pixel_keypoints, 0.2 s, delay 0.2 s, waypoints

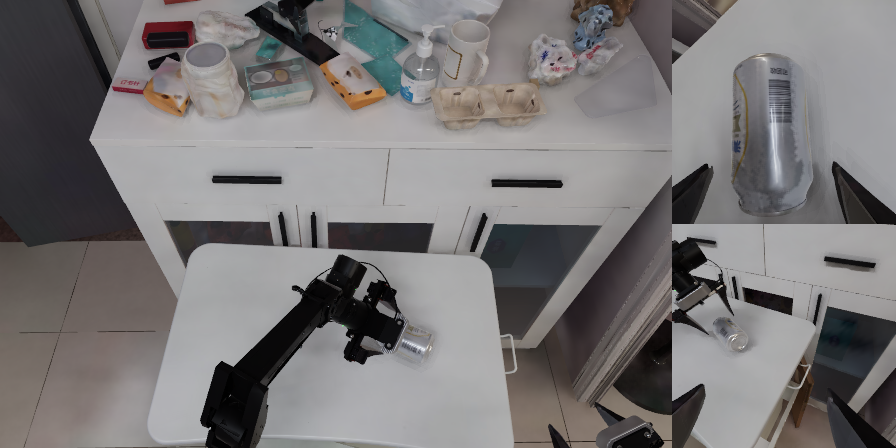R 384 313 842, -36 -57 74, 93 -30 22, 88. L 107 222 1093, 66 43 62, -43 89 -16, 88. Camera 1076, 0 -59 -81

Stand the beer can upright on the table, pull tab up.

R797880501711812500767774500 L523638514553687515565645509
